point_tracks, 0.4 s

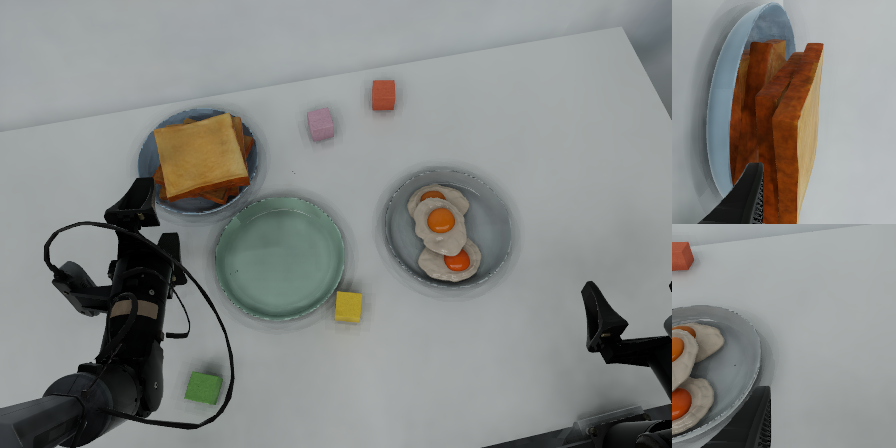R 340 75 571, -11 -71 70, 99 -7 9, 100. L -225 -10 632, -6 -79 62, -1 -62 -79, 100. Camera 697, 0 -37 -93
0: (702.1, 389.7, 0.487)
1: (586.5, 294.3, 0.566)
2: (686.4, 286.1, 0.576)
10: (138.7, 300.1, 0.558)
11: (140.6, 183.3, 0.585)
12: (169.0, 243.8, 0.679)

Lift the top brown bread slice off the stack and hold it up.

10: (143.0, 278.9, 0.583)
11: (145.2, 167.9, 0.610)
12: (171.8, 228.3, 0.705)
